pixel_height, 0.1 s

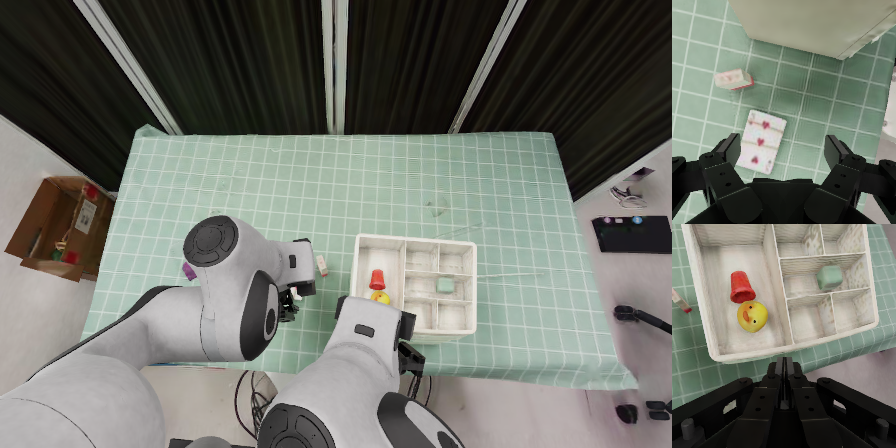R 85 582 44, 34 89 31, 92 -25 -30, 1. L -86 721 154, 18 98 3, 12 1 -99, 75. Camera 842, 0 93 38, 100 -1 0

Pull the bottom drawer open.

R381349247498487492499 L289286109500510499499
